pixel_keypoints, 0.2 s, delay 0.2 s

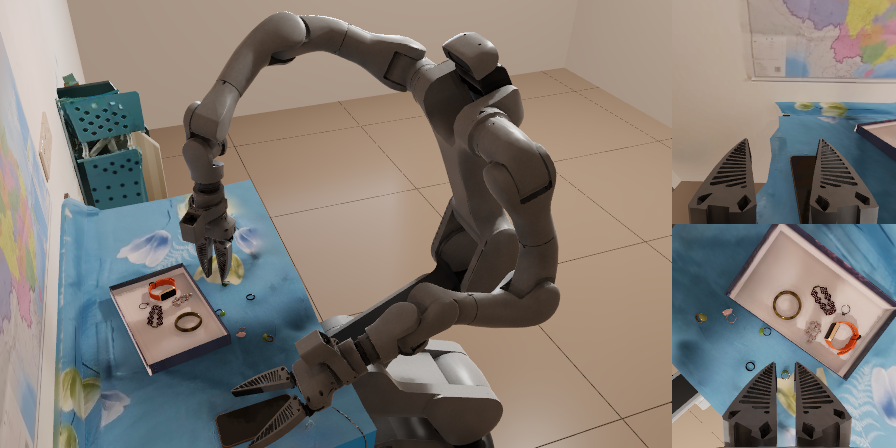R -290 119 1590, -2 84 54, -92 -23 31, 33. L -164 353 1192, -87 48 -4, -33 -53 78, 119. Base. Camera 1060, 0 -83 -56

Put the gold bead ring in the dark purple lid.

R380509506391573507376565505 L468740500402748500419835500 B500500500
